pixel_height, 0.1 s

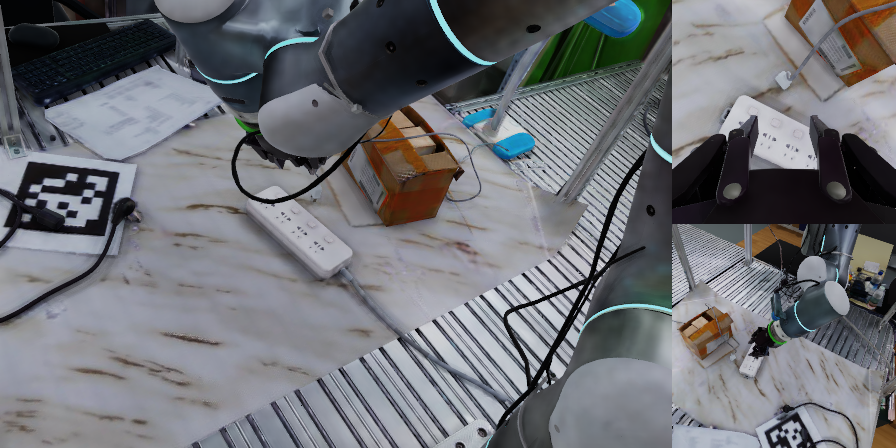R 88 651 777, 36 83 42, 92 -25 -30, 47. Camera 794, 16 70 70, 97 -23 0

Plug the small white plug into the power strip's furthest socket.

R293164133507509496499
